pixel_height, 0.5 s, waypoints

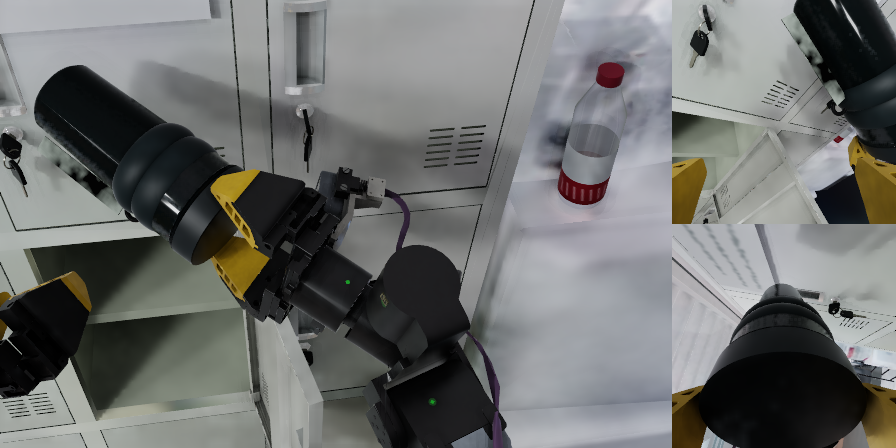R -78 473 429, -84 -25 47, -16 96 22, 87. L -237 523 381, 34 10 93, 78 -59 -22, 93. Camera 1112, 3 74 67, 100 -3 0

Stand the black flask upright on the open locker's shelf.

R244254596480493467460 L054310559524527543501
